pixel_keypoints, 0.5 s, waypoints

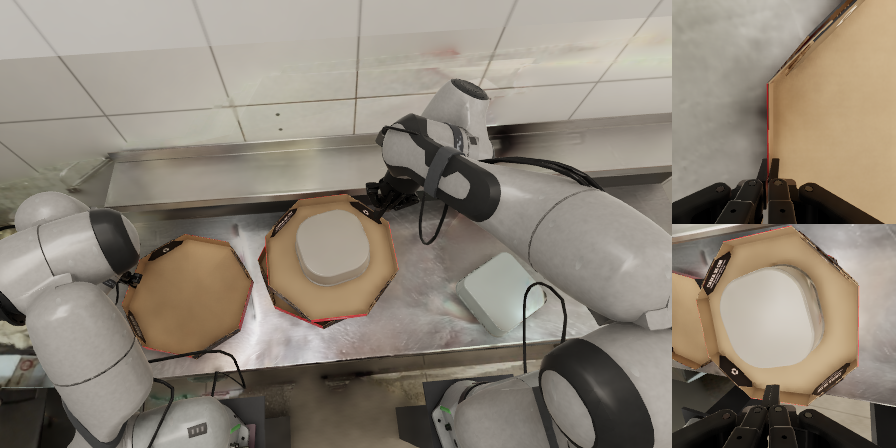R 97 -26 923, -35 56 75, 93 14 33, 1. L -611 180 1219, 5 44 90, 98 14 -13, 3. Camera 1213, -1 -42 -91

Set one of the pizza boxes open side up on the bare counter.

R567433500539482501545484499 L276573509300592510295591509
